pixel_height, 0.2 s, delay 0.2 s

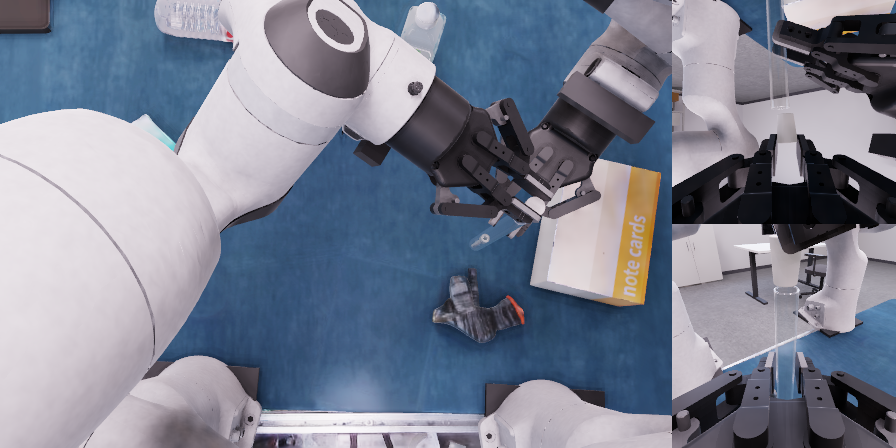R 205 643 131, -56 35 -75, -81 0 59, 17. L 189 537 128, 81 35 -47, 52 -5 85, 18. Camera 846, 0 98 19, 100 0 0

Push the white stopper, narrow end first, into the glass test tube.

R510217203500500500483 L516207287503499499482
